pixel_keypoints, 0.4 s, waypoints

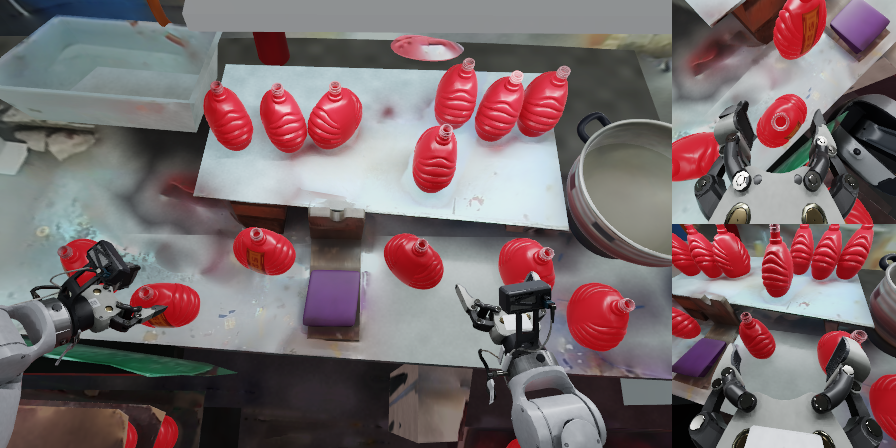R 273 95 744, -15 -77 61, 99 -14 7, 121. L -345 124 782, 55 -18 81, 67 68 -31, 78. Camera 923, 0 -40 -92

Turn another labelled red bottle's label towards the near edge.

L218620443308612454274552453
